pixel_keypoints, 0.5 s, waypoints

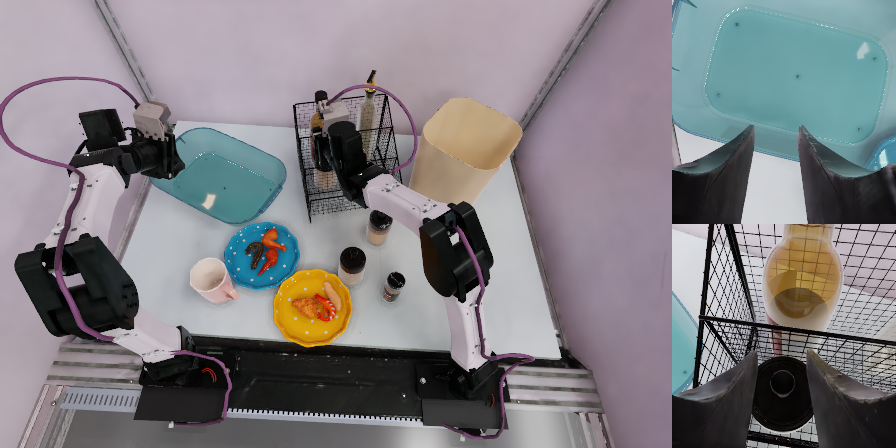R -32 -209 911, -34 -65 68, 94 -28 20, 34. L -386 -148 845, 22 -36 91, 96 25 -13, 31. Camera 864, 2 -51 -86

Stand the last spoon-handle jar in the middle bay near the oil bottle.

R515423456484393461506382464 L304425500348412501331406500
